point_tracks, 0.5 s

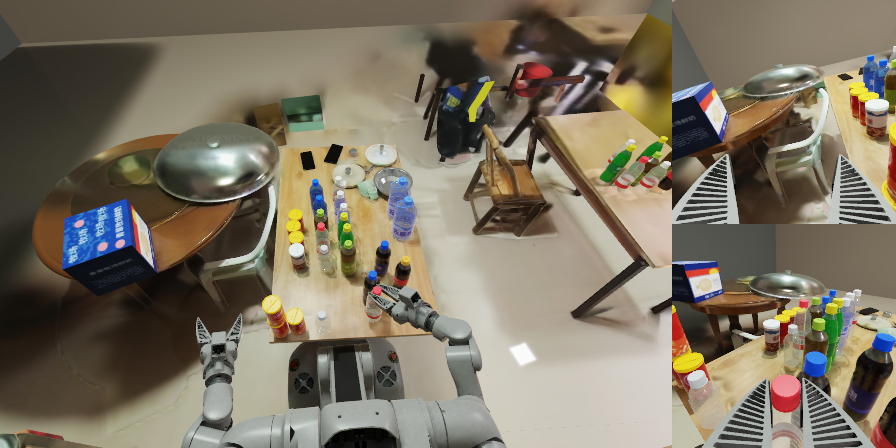R 142 241 1171, -61 -22 76, 72 -56 42, 34. L -383 315 1080, -29 -46 84, 95 0 32, 118. Camera 1301, -3 -62 -78
0: (401.3, 305.3, 1.080)
1: (370.5, 296.5, 1.160)
2: (380.7, 286.6, 1.183)
10: (219.3, 347.7, 0.979)
11: (241.6, 317.5, 1.103)
12: (197.1, 321.5, 1.058)

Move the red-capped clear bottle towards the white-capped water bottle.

0: (377.6, 313.9, 1.069)
1: (348.8, 303.9, 1.150)
2: (358.2, 295.1, 1.170)
10: (219.3, 347.7, 0.979)
11: (241.6, 317.5, 1.102)
12: (197.1, 321.5, 1.058)
